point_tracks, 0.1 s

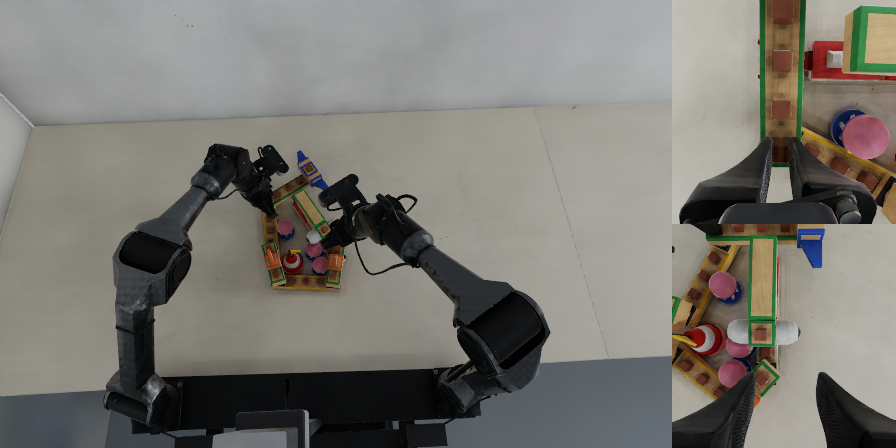R 24 4 930, -23 7 97, 83 -51 23, 46. L -170 -60 1054, 17 28 94, 56 76 -33, 13. Camera 1013, 1 -40 -92
0: (364.0, 221.7, 0.814)
1: (334.4, 233.7, 0.922)
2: (359.9, 217.9, 0.938)
10: (247.5, 180.1, 0.941)
11: (268.8, 204.2, 1.049)
12: (261.8, 194.0, 1.059)

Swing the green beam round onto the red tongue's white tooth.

0: (363.8, 221.6, 0.813)
1: (334.2, 233.8, 0.922)
2: (360.1, 217.7, 0.938)
10: (251.9, 185.7, 0.936)
11: (271.9, 206.7, 1.046)
12: (267.6, 200.5, 1.053)
